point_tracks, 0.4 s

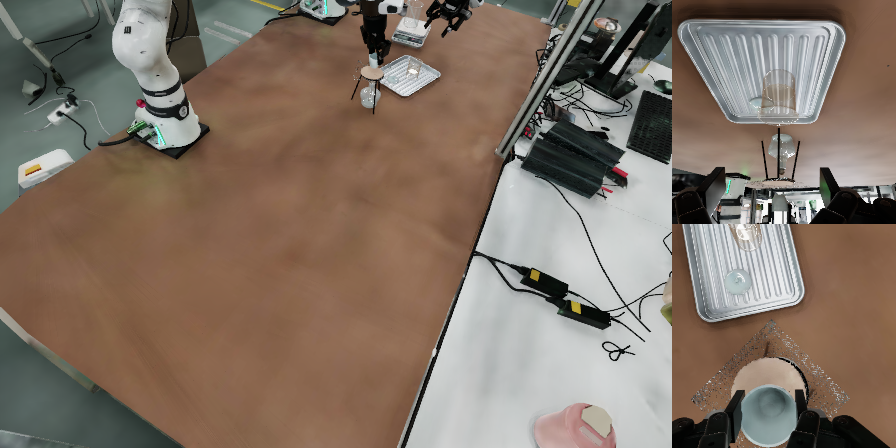R 139 -577 1255, 13 46 88, 54 71 -45, 44. L 384 -756 1419, -59 79 14, 71 60 -36, 80. Camera 869, 7 -57 -82
0: (374.9, 25.4, 1.150)
1: (370.7, 53.4, 1.270)
2: (381.7, 62.7, 1.240)
10: (453.3, 4.7, 1.402)
11: (444.2, 36.8, 1.401)
12: (423.6, 26.4, 1.437)

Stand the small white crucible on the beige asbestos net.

0: (373.0, 33.2, 1.173)
1: (372.3, 62.8, 1.284)
2: (376.4, 66.4, 1.273)
10: (453.4, 4.7, 1.402)
11: (444.2, 36.8, 1.401)
12: (423.7, 26.5, 1.437)
